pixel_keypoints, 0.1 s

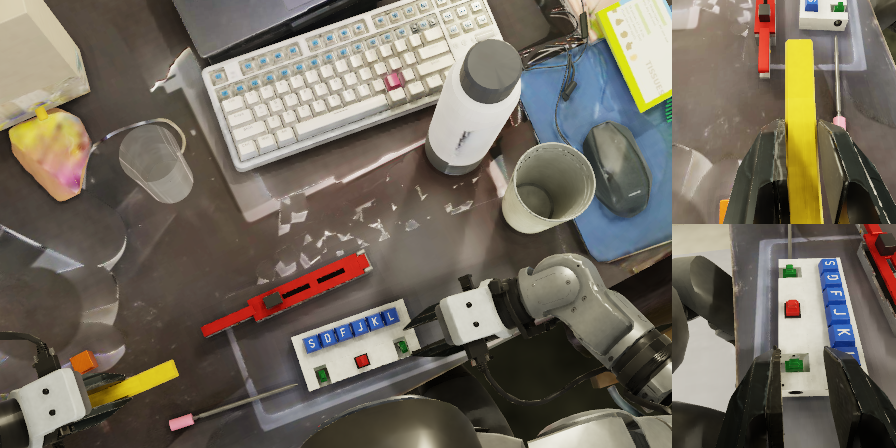R 89 126 918, -81 38 44, -32 -93 20, 23. L -225 172 863, 74 -17 65, 38 90 -20, 18. Camera 984, 0 -20 -98

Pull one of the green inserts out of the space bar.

R679616500586695500575646500 L159813499278768503270737499
